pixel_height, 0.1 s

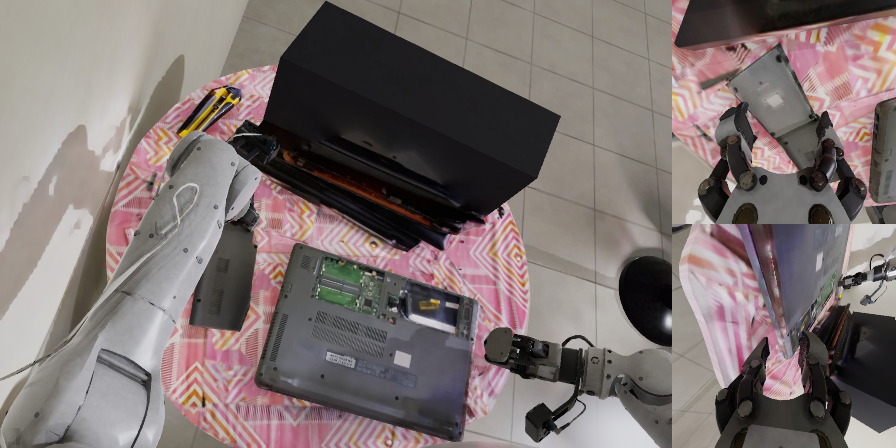R 512 833 163, -79 56 25, -48 -82 30, 42. L 57 853 383, 16 95 26, 85 -1 -52, 87. Camera 868, 25 89 39, 96 -27 0

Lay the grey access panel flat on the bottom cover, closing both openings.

R490350035500500500501 L226210012499500500497
